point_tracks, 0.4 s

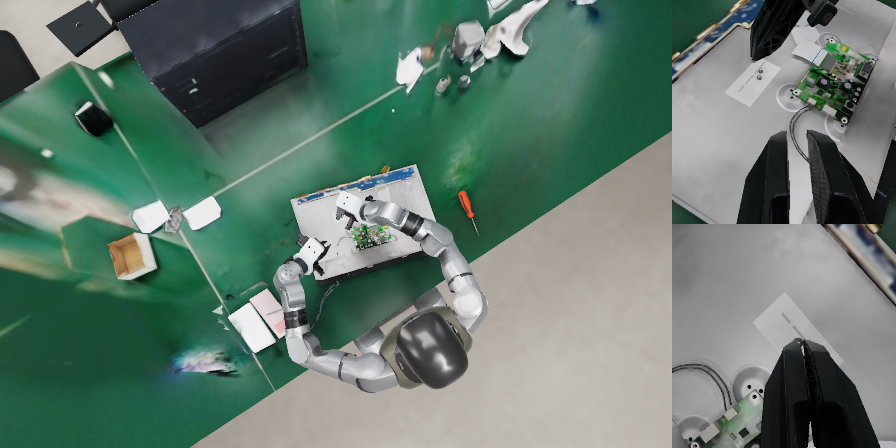R 31 -33 1292, -50 -3 87, 41 -89 21, 1. L -25 59 1226, 60 -47 64, 72 67 -18, 10. Camera 1338, 0 -10 -100
0: (368.9, 213.3, 1.188)
1: (345.0, 216.1, 1.289)
2: (347.8, 209.9, 1.294)
10: (299.6, 267.0, 1.148)
11: (330.9, 248.2, 1.223)
12: (323.5, 241.1, 1.228)

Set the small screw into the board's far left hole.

0: (380.0, 207.9, 1.180)
1: (346.6, 216.3, 1.257)
2: (348.8, 210.9, 1.267)
10: (297.3, 265.6, 1.158)
11: (332.6, 243.7, 1.207)
12: (325.4, 237.5, 1.218)
